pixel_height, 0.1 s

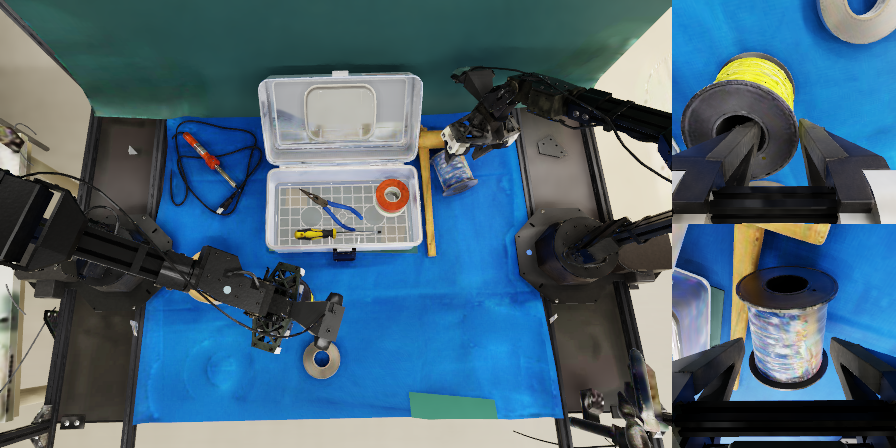R 261 805 372, -22 96 -17, 92 27 28, 62. L -100 810 52, 8 100 -3, -28 -1 -96, 24. Camera 890, -1 96 27, 100 1 0

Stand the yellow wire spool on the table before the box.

R459163066498499498501 L287311081500500500476
